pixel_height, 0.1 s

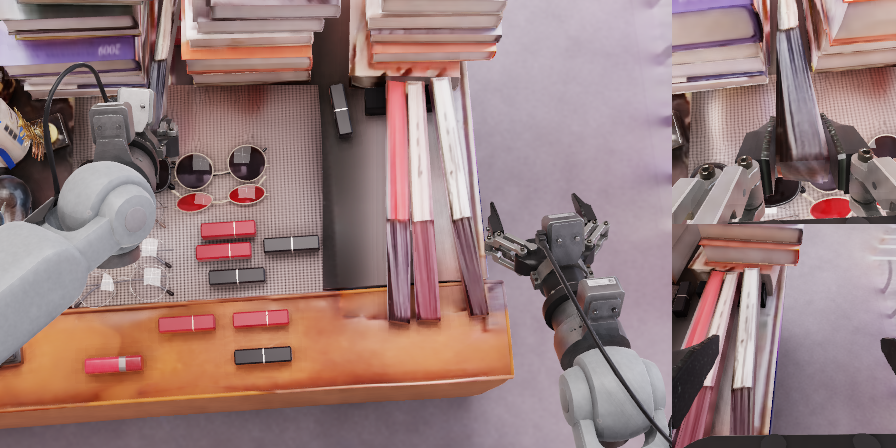R 239 1201 311, -11 57 82, 99 1 13, 100. L -235 1248 426, -1 82 57, 100 0 1, 27. Camera 1384, 0 97 23, 100 0 0

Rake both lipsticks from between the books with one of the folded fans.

L156139134499501500473
